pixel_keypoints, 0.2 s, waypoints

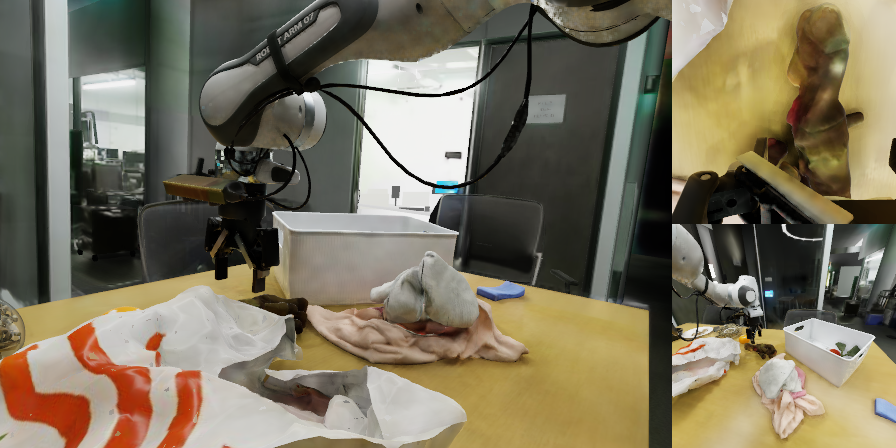R -158 101 705, -7 99 14, -79 -14 60, 84. Camera 292, 7 -99 -14

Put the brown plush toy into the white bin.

R405521512425640515382617509
